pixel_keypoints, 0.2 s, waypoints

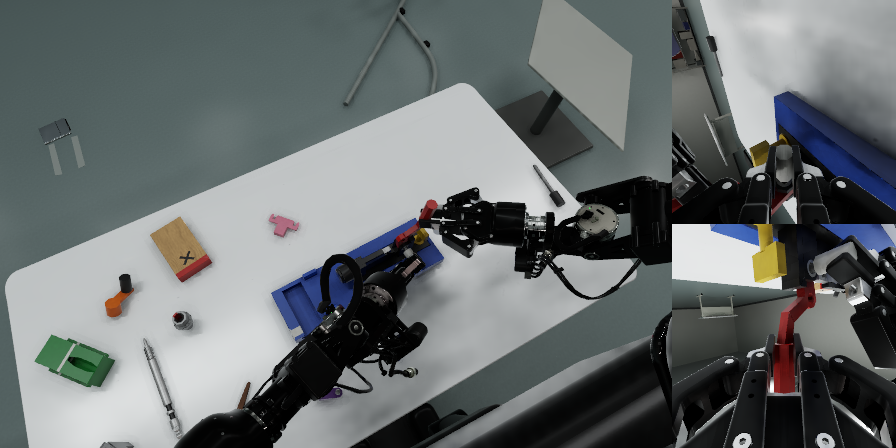R 164 -10 807, -93 -7 35, -25 83 -50, 19. L 144 71 844, 50 -35 79, -52 60 60, 16. Camera 847, 0 -45 -89

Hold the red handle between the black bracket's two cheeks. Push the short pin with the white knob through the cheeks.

R660499500591485494590499506 L548597503571557498577547509
